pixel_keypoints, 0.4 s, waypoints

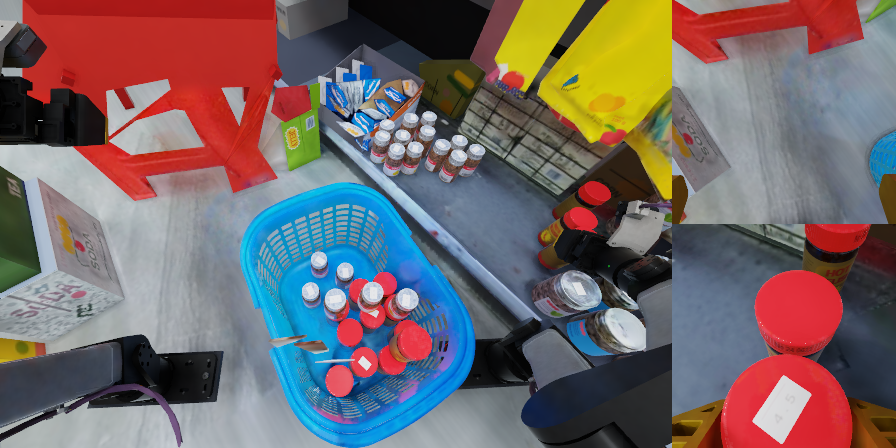R 474 37 526, 23 -30 92, 94 30 -14, 50. L -361 -116 354, -4 2 100, 100 -1 4, 93. Camera 694, 2 -49 -87

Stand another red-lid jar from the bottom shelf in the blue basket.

R746537421678498434693498455 L113293499
